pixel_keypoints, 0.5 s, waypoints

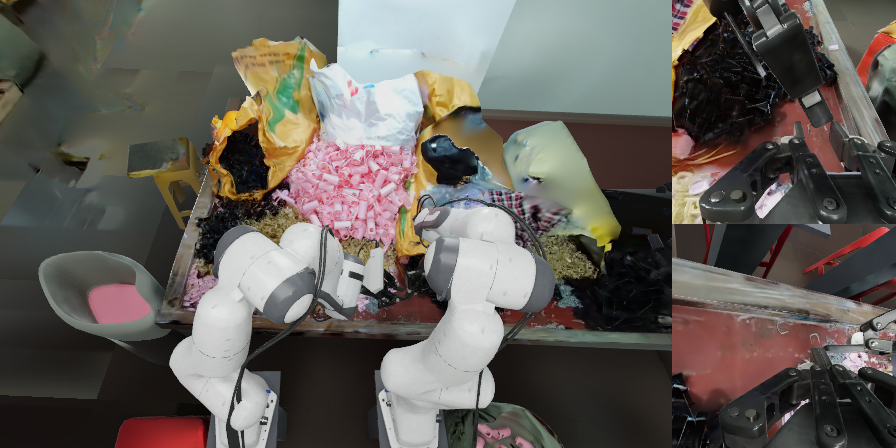R 244 241 1212, -49 79 37, -85 -34 -40, 2. L 220 238 1217, 85 33 40, -7 84 -54, 30. Camera 1241, 2 -54 -84

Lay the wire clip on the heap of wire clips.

R592567500573608498570606502 L536592498565609505564601492
